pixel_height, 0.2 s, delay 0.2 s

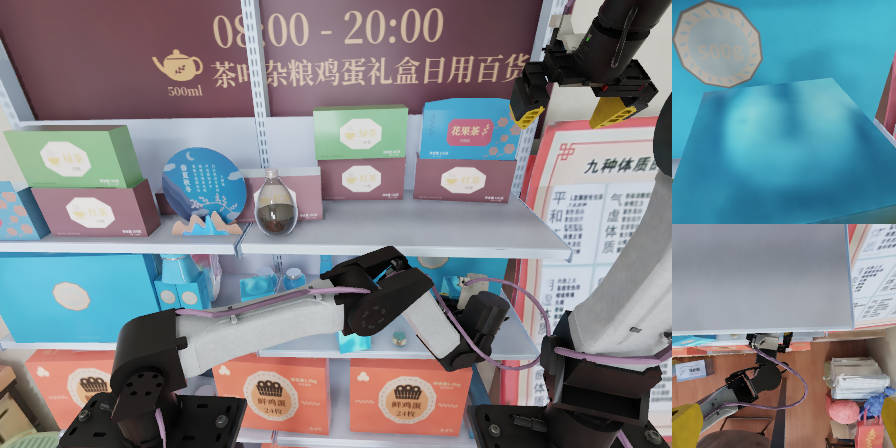R 322 105 504, 3 86 50, 100 0 -7, 94. L 288 544 629, 22 19 96, 97 1 -23, 74. Camera 670, -1 47 88, 100 2 0

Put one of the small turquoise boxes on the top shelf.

L468293165505499492459
